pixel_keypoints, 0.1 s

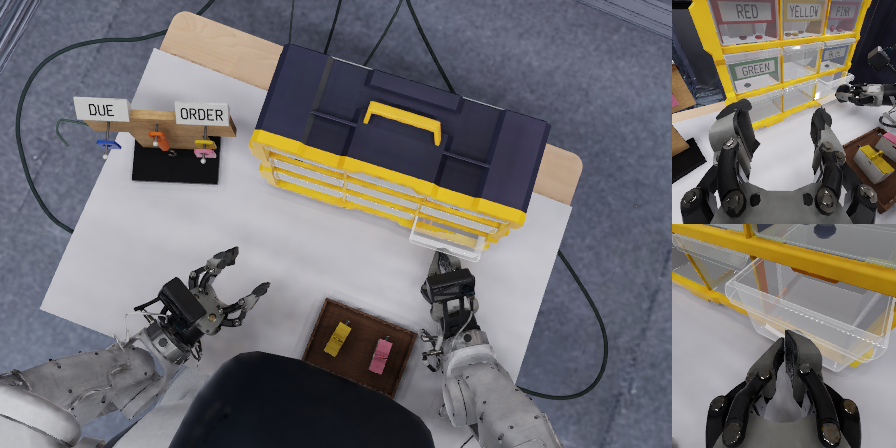R 172 48 1333, -21 -90 39, 98 -21 4, 0. L -131 69 1211, 74 -67 2, 67 73 -11, 59. Camera 1376, 0 -15 -99

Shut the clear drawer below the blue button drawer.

R623635501598537501610533501 L356647500432597500396537500
